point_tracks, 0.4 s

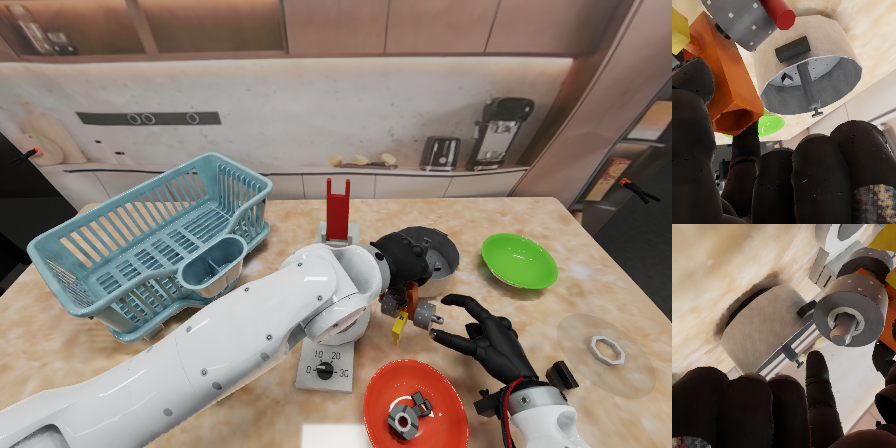R 193 183 518, -85 -18 49, -50 54 -67, 63, tips -26 -115 192, -20 -186 191, -10 -141 106, 3 -138 95, 18 -131 88. L 134 125 513, 38 79 48, 52 -61 60, 25, tips -4 135 182, -2 172 178, -14 141 92, 4 140 85, 17 139 82. Camera 615, 0 -70 -71
0: (516.0, 349.0, 0.460)
1: (445.6, 306.4, 0.547)
2: (434.3, 341.6, 0.490)
3: (-0.026, -0.115, 0.192)
4: (-0.020, -0.186, 0.191)
5: (-0.010, -0.141, 0.106)
6: (0.003, -0.138, 0.095)
7: (0.018, -0.131, 0.088)
10: (390.0, 242.6, 0.455)
11: (413.4, 283.2, 0.526)
12: (404.4, 301.9, 0.499)
13: (-0.004, 0.135, 0.182)
14: (-0.002, 0.172, 0.178)
15: (-0.014, 0.141, 0.092)
16: (0.004, 0.140, 0.085)
17: (0.017, 0.139, 0.082)

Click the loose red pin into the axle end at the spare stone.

0: (547.2, 349.1, 0.439)
1: (467.9, 311.5, 0.534)
2: (460.1, 352.5, 0.479)
3: (-0.025, -0.115, 0.192)
4: (-0.020, -0.185, 0.191)
10: (400.7, 260.4, 0.469)
11: (412.5, 299.5, 0.544)
12: (407.4, 310.0, 0.529)
